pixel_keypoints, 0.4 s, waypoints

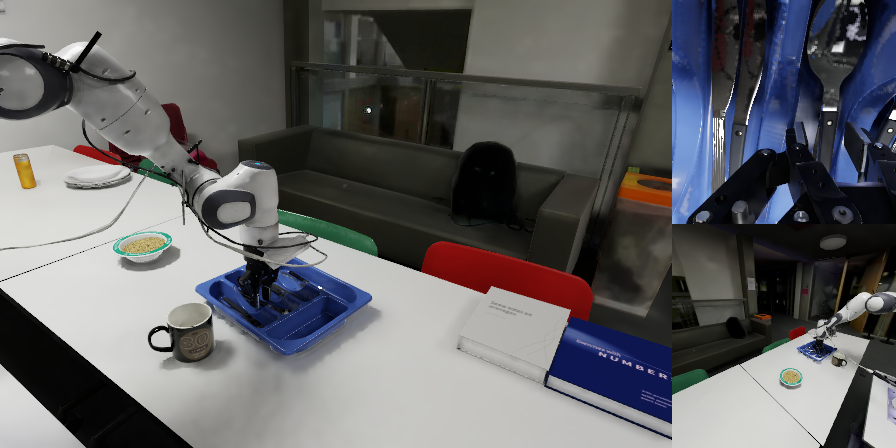R -184 185 1037, -5 91 40, -53 32 -78, 36. Camera 624, 2 -91 -41

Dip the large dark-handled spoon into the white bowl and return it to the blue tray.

R422549498433604502416622497
